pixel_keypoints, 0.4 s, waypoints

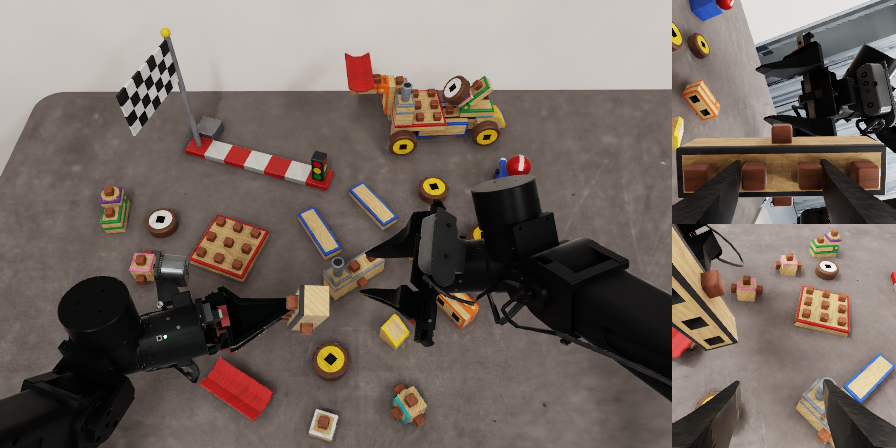R 46 60 625, -83 11 55, 19 -86 47, 48. L -61 97 579, 94 -21 25, 19 -30 -94, 45. Camera 714, 0 -58 -81

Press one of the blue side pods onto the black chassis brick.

R569501601498545639528495639 L337670500448623511443633490
